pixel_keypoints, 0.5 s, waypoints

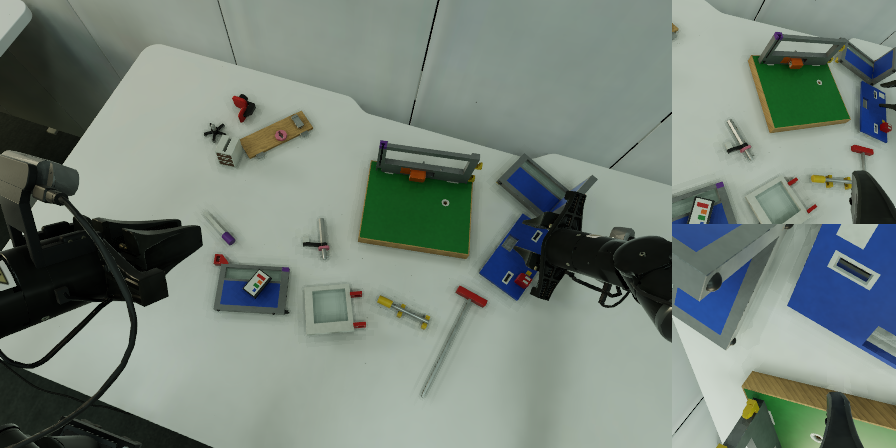R 317 22 709, -21 -14 97, -30 95 8, 38. L -147 10 402, 62 -27 73, 78 20 -59, 24. Camera 733, 0 -40 -92

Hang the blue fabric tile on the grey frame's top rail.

R780577461720537475700585453 L198588500358525497330508503
